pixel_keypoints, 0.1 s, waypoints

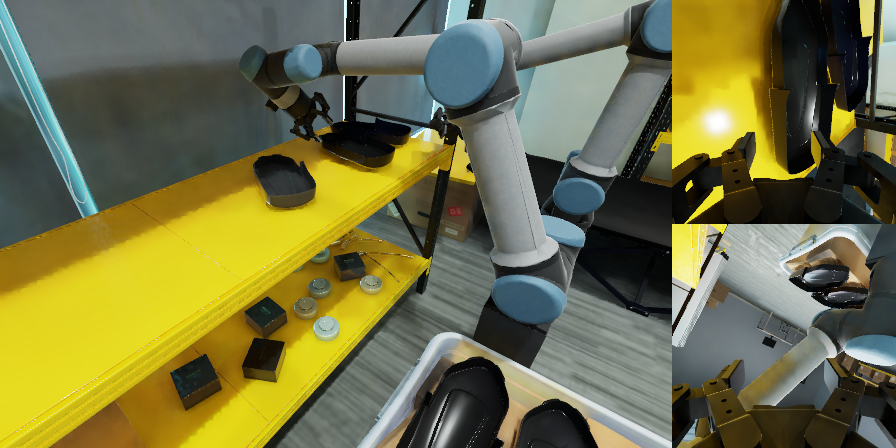R 316 -219 908, -26 74 -62, 89 43 14, 70. L -39 -281 1026, 55 34 76, 55 -84 -1, 50. Camera 1231, 0 -83 -55

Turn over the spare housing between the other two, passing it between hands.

R621341501604364500633388499 L474338542503356538490388538
